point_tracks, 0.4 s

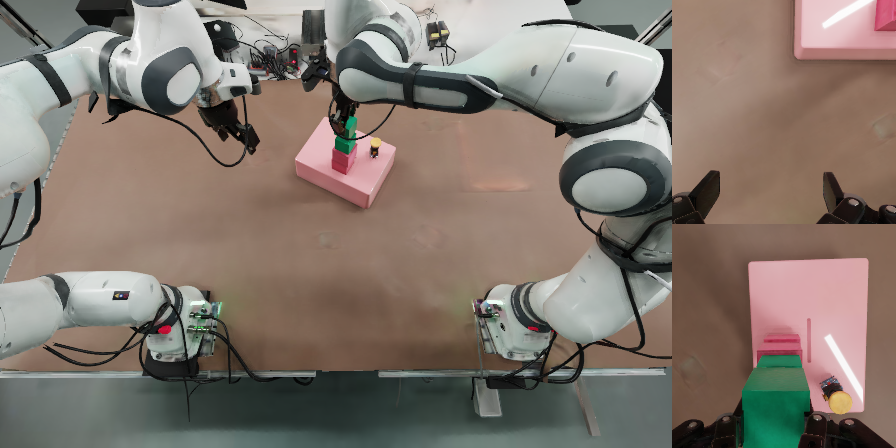R 29 -279 762, 1 35 94, 47 -83 30, 42. L -260 -209 722, 0 35 94, 88 44 -17, 84. Camera 935, -1 -35 -94
0: (347.8, 91.6, 0.650)
1: (341.3, 133.6, 0.753)
2: (351.3, 118.0, 0.772)
10: (221.4, 113.1, 0.610)
11: (255.6, 153.8, 0.713)
12: (223.7, 138.6, 0.731)

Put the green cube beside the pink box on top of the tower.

0: (349.8, 97.6, 0.661)
1: (346.4, 133.3, 0.771)
2: (349.9, 127.7, 0.777)
10: (221.4, 113.1, 0.610)
11: (255.6, 153.8, 0.713)
12: (223.6, 138.5, 0.731)
